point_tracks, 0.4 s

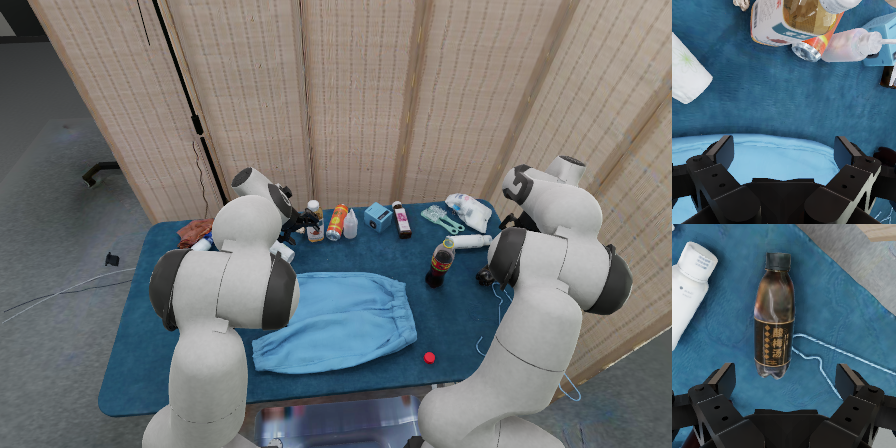R 581 78 1167, -15 76 64, 67 55 -50, 85. L -99 38 1169, 44 49 76, 86 -48 -19, 85. Camera 1098, -1 -65 -76
0: (533.2, 220.0, 1.090)
1: (500.2, 238.9, 1.193)
2: (529.7, 257.8, 1.141)
10: (285.5, 217.3, 1.079)
11: (319.2, 228.0, 1.160)
12: (292.1, 243.3, 1.179)

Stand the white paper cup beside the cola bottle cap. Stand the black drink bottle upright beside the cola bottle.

0: (529.8, 222.2, 1.133)
1: (497.4, 239.1, 1.236)
2: (524.1, 259.0, 1.182)
10: (263.0, 204.5, 1.135)
11: (285.9, 219.2, 1.244)
12: (263.9, 239.3, 1.201)
